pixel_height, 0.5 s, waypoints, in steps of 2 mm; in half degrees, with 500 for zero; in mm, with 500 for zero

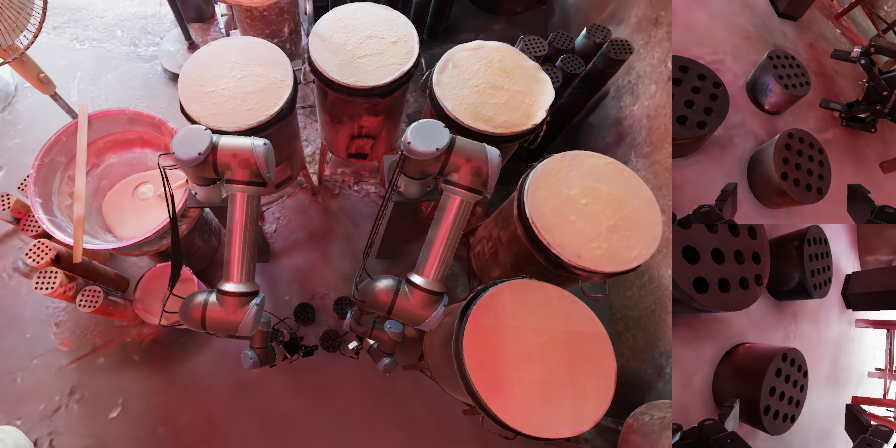R 63 1723 250, -44 57 69, -31 -82 48, 88. L -109 1701 132, 68 69 25, 72 -56 -41, 87. Camera 1834, 0 93 37, 100 0 0

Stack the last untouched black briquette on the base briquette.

R350315055500500500500 L282346054524538536501
